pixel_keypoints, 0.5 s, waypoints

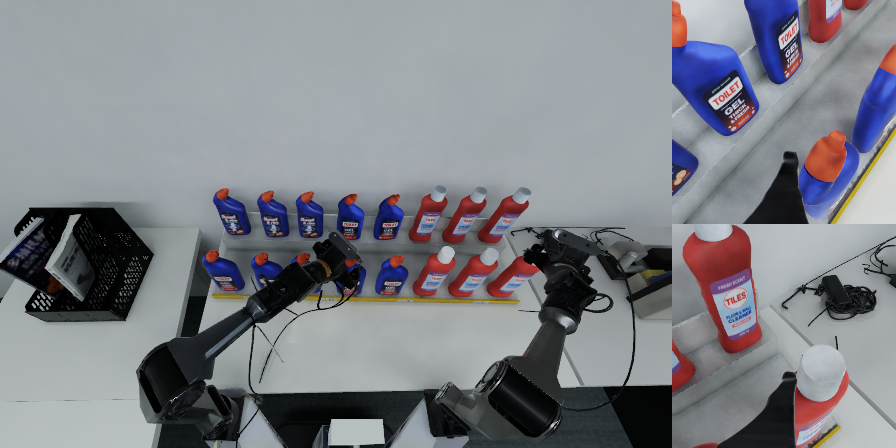R 570 90 750, 49 -18 86, 80 47 -36, 76. L 33 92 762, 50 -14 86, 66 70 -27, 75. Camera 947, 3 -62 -79

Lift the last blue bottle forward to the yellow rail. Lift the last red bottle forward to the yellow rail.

R725591448697556462740594448 L477590444518601440494553459
